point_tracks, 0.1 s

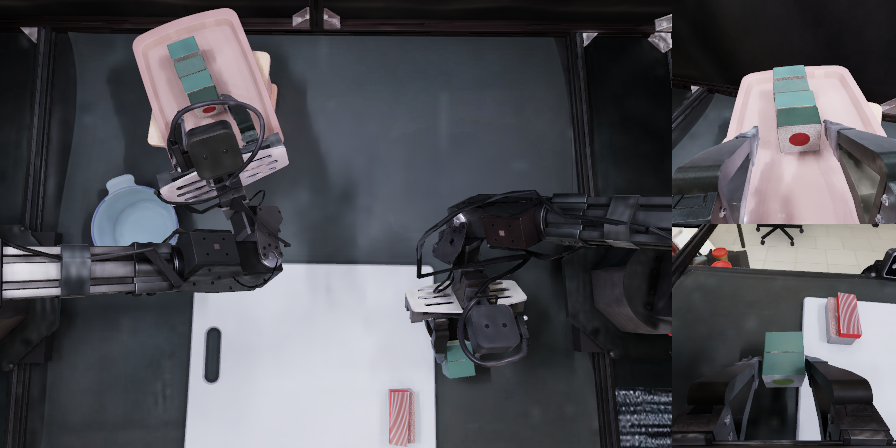R 170 182 663, 5 87 48, -99 9 -5, 36. L -168 -143 602, -36 -87 34, 93 -34 11, 51. Camera 728, 4 -14 -99
0: (463.2, 284.1, 0.606)
1: (476.1, 351.4, 0.665)
2: (436.9, 355.5, 0.662)
10: (231.3, 191.9, 0.561)
11: (231.3, 103.5, 0.606)
12: (177.3, 121.1, 0.598)

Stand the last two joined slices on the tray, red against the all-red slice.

0: (471.3, 276.4, 0.586)
1: (454.4, 344.0, 0.652)
2: (440.4, 343.2, 0.650)
10: (226.7, 195.6, 0.532)
11: (228.6, 102.4, 0.576)
12: (172.0, 120.9, 0.570)
